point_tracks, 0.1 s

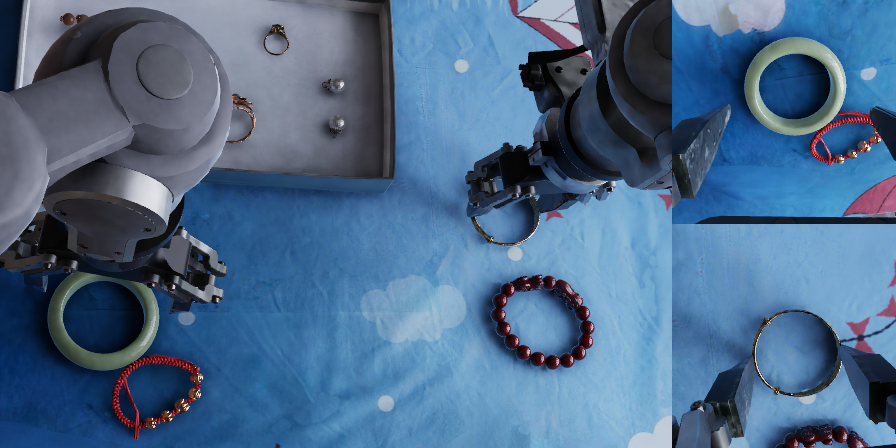R 142 -13 970, -23 28 93, 96 -7 26, 60. L -161 52 828, -22 35 91, 97 18 16, 88. Camera 863, 21 -35 -91
0: (567.4, 160.7, 0.858)
1: (462.0, 211.5, 0.959)
2: (550.9, 205.4, 0.980)
10: (116.5, 239.2, 0.719)
11: (184.3, 309.8, 0.837)
12: (31.5, 283.9, 0.819)

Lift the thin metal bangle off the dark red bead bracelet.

0: (568.0, 157.3, 0.858)
1: (468.6, 207.4, 0.961)
2: (546.1, 202.3, 0.979)
10: (116.4, 239.0, 0.719)
11: (184.2, 309.8, 0.837)
12: (31.4, 283.8, 0.819)
